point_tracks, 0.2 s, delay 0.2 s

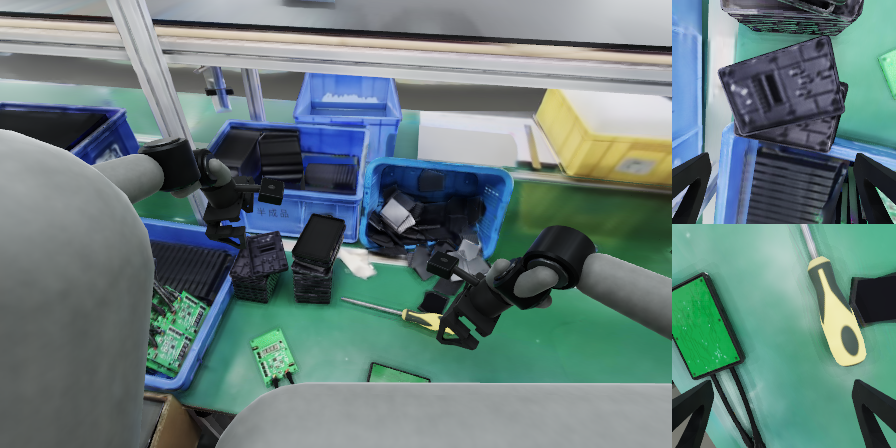R 217 182 615, -31 60 73, 63 -45 64, 89. L -186 5 675, 16 60 78, 0 79 -61, 89. Base. Camera 694, 0 -70 -71
0: (496.3, 292.9, 0.527)
1: (440.6, 342.0, 0.580)
2: (464.5, 304.4, 0.650)
10: (218.3, 185.6, 0.581)
11: (239.6, 248.9, 0.642)
12: (248.7, 205.9, 0.708)
base: (0.000, 0.000, 0.000)

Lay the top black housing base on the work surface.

0: (485.6, 303.3, 0.525)
1: (436.1, 359.5, 0.567)
2: (454.9, 317.5, 0.644)
10: (223.2, 185.1, 0.587)
11: (234.2, 248.1, 0.650)
12: (257.1, 206.4, 0.712)
